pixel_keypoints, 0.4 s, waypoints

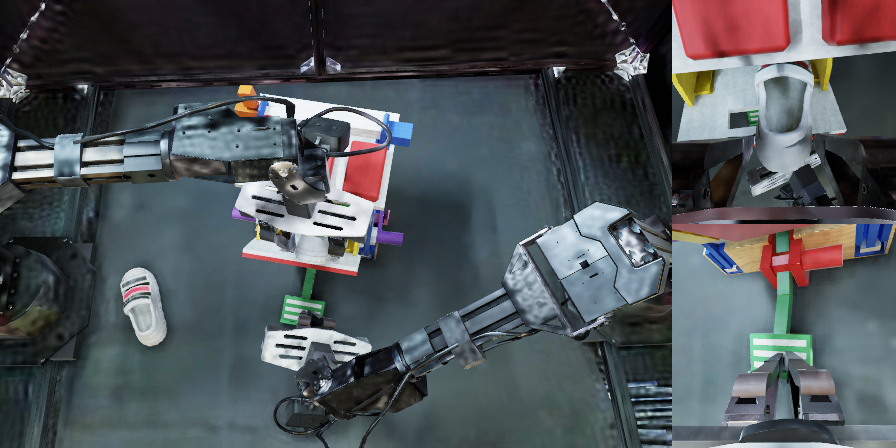R -44 147 822, -23 -25 94, 94 19 28, 0. L -30 32 679, 10 44 89, 96 21 -21, 45. Camera 837, -1 -39 -92

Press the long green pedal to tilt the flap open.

R487698505466642505479644504 L479468531493533536478529520
